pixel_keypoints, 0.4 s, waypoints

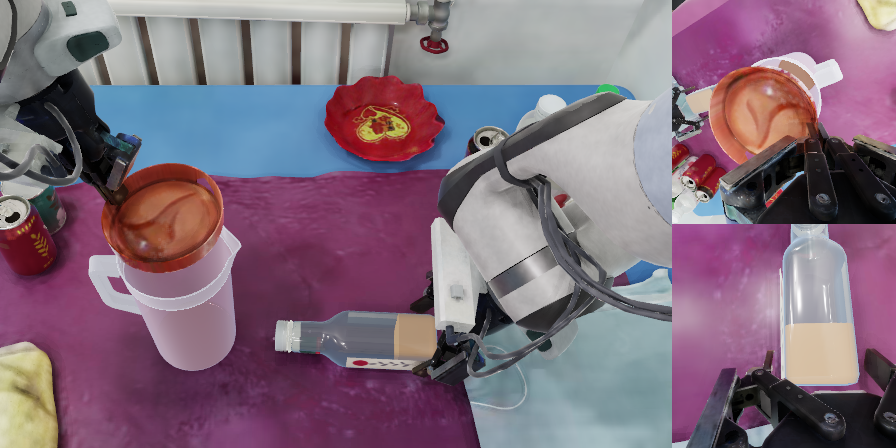R 104 152 905, -56 48 68, 3 -81 59, 88. L -228 -33 713, 19 56 80, -93 -17 34, 5. Camera 849, 4 -58 -81

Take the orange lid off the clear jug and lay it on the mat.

R643620500580732500577620500 L272240576313366563329369566
